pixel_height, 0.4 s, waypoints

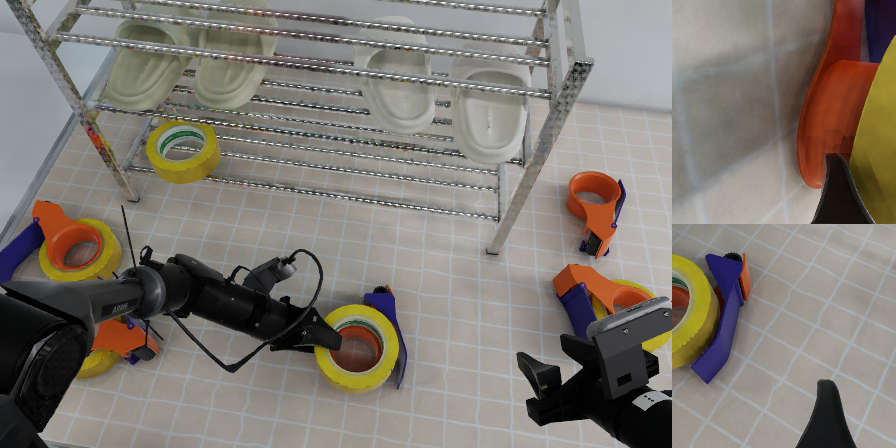R 242 577 198, -27 67 69, 93 0 37, 51. L -18 714 264, 79 59 -13, 57 -80 -18, 42. Camera 768, 0 84 55, 100 0 0

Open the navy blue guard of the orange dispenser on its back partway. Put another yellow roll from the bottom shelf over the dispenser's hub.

R548355191500500500499 L320345046491493503458
